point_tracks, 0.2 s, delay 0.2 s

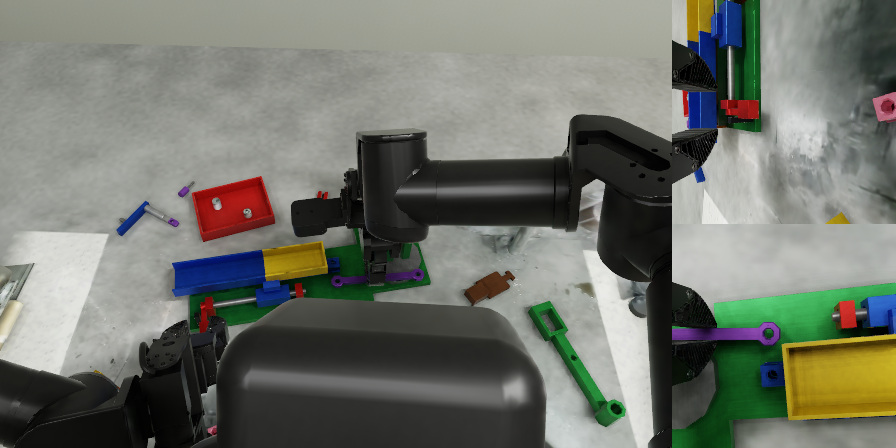R 64 89 916, 1 59 81, -9 -81 59, 11. L -204 156 796, -13 -13 98, -98 15 -10, 34. Camera 833, 0 -59 -81
0: (377.2, 235.8, 0.819)
1: (374.6, 283.5, 0.907)
2: (372.2, 267.9, 0.925)
10: (187.2, 359.3, 0.678)
11: (180.8, 331.6, 0.793)
12: (217.4, 325.4, 0.799)

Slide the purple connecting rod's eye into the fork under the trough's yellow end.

0: (376.9, 236.7, 0.824)
1: (374.0, 281.2, 0.915)
2: (372.5, 271.2, 0.927)
10: (187.3, 359.1, 0.678)
11: (180.7, 331.4, 0.793)
12: (217.7, 325.1, 0.798)
